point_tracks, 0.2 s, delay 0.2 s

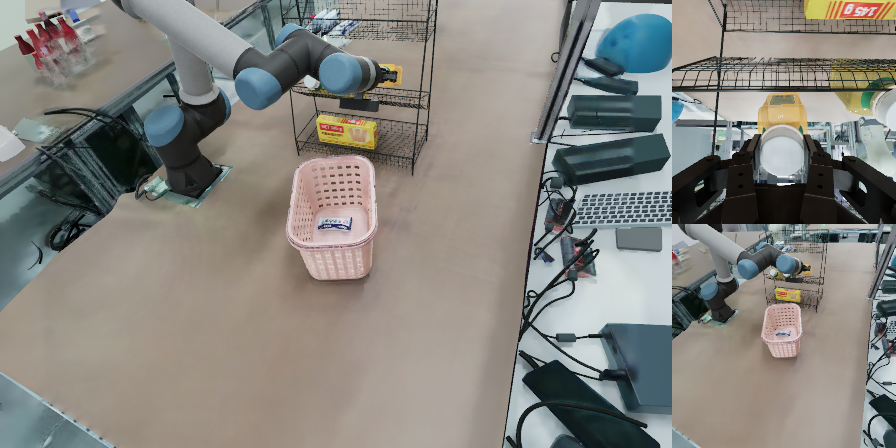R 114 -391 970, 38 -35 86, -92 -21 32, 36. Camera 763, -11 -66 -75
0: (365.0, 74.8, 0.867)
1: (389.6, 75.6, 0.961)
2: (369.2, 74.0, 0.979)

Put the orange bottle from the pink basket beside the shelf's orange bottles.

0: (365.5, 75.9, 0.871)
1: (382.9, 79.5, 0.974)
2: (375.6, 78.9, 0.981)
